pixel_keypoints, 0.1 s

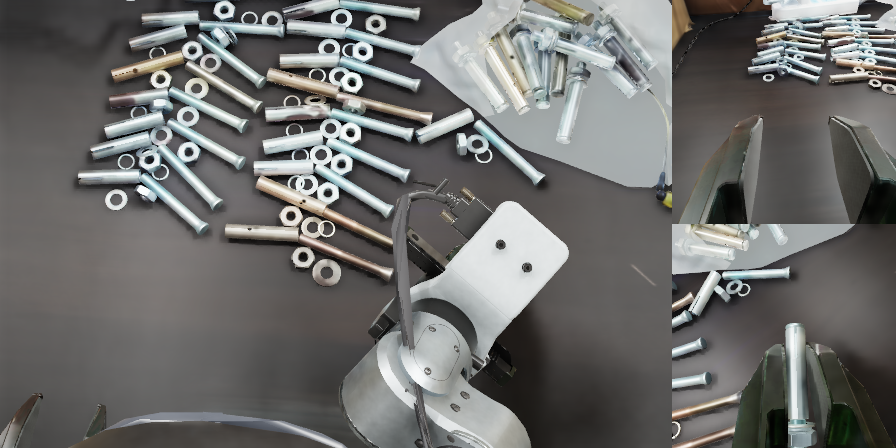R 103 23 726, 39 -41 82, 74 67 -1, 10. L -166 119 650, 18 -80 57, 98 19 -4, 35. Camera 759, 0 -31 -95

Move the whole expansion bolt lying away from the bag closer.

R565738501598588507618617509 L163933500273799500194775500
